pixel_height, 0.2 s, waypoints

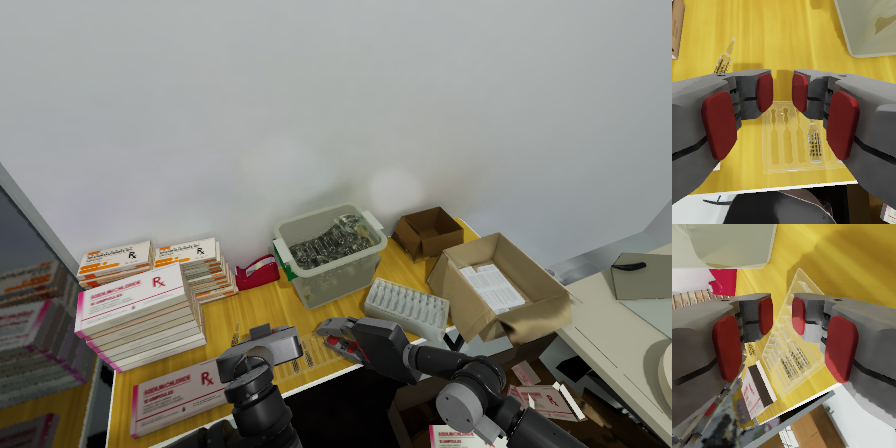R -20 776 437, -66 57 49, 46 82 -33, 29. L -161 742 411, -14 79 59, 96 -4 29, 25. Base. Camera 814, 1 66 75, 100 -1 0

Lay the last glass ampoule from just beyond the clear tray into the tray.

R326335037500500500501 L265336071500499501501 B500500500
